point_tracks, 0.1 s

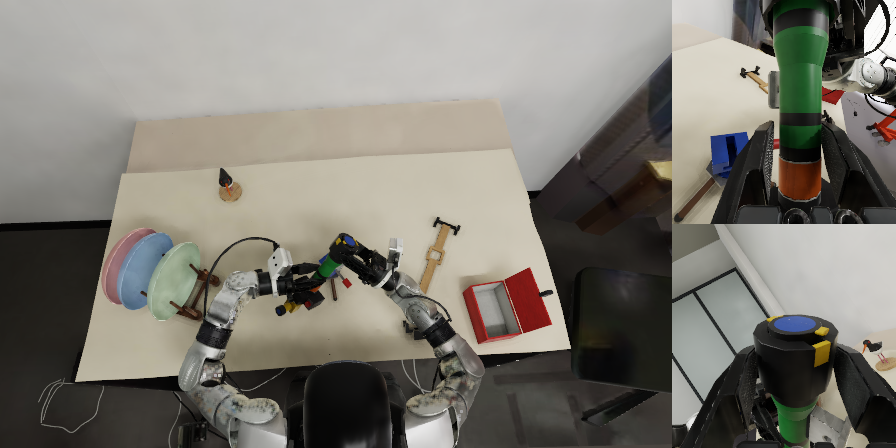R 16 53 845, -81 -55 -20, 12 -49 86, 50. L -38 112 887, 95 -12 28, 28 69 -66, 30. Camera 1023, 1 -43 -90
0: (388.4, 279.6, 0.869)
1: (341.7, 258.9, 0.815)
2: (345.2, 240.7, 0.875)
10: (263.9, 283.7, 0.853)
11: (321.6, 284.2, 0.870)
12: (316.0, 266.5, 0.903)

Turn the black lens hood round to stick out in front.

0: (387.8, 273.8, 0.887)
1: (343.6, 254.5, 0.834)
2: (343.0, 246.2, 0.856)
10: (262.9, 276.9, 0.869)
11: (318.8, 279.2, 0.880)
12: (318.0, 272.6, 0.896)
